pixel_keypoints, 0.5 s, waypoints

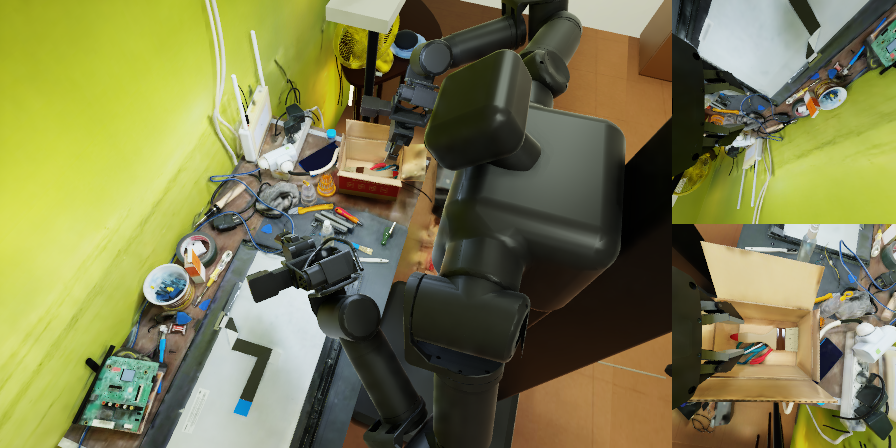R 155 -199 1147, -21 54 81, 12 -81 57, 41. L -114 58 883, -47 -12 87, -24 -94 -26, 48. Camera 1009, 0 -52 -85

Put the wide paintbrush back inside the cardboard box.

R573321435548381436548354439 L471556500445516499453562501
